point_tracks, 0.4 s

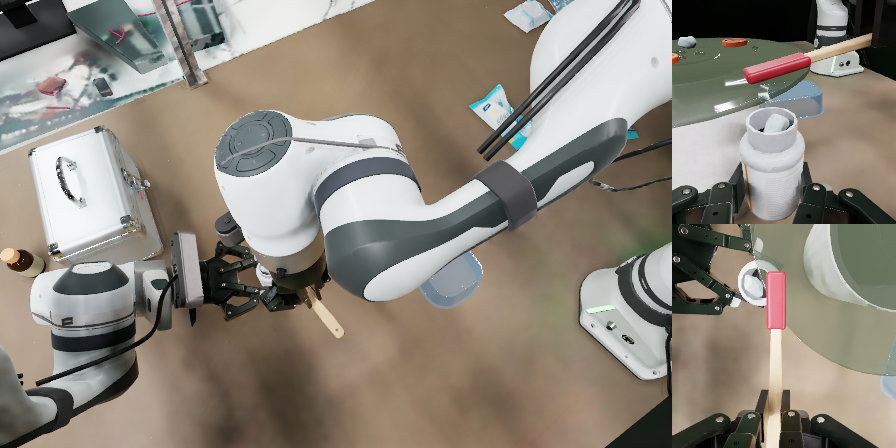R -39 110 655, 9 51 85, 78 -57 26, 13. L -117 93 777, 90 -4 43, 23 89 -39, 45. Camera 880, 1 -40 -92
0: (297.3, 261.7, 0.553)
1: (301.8, 302.9, 0.651)
2: (319.3, 289.5, 0.660)
10: (202.4, 282.4, 0.725)
11: (274.3, 293.0, 0.764)
12: (268.3, 259.2, 0.789)

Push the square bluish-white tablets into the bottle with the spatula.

0: (294.2, 261.0, 0.552)
1: (302.7, 298.7, 0.653)
2: (313.3, 290.7, 0.658)
10: (202.4, 282.4, 0.725)
11: (272.4, 282.5, 0.772)
12: (270.1, 269.2, 0.782)
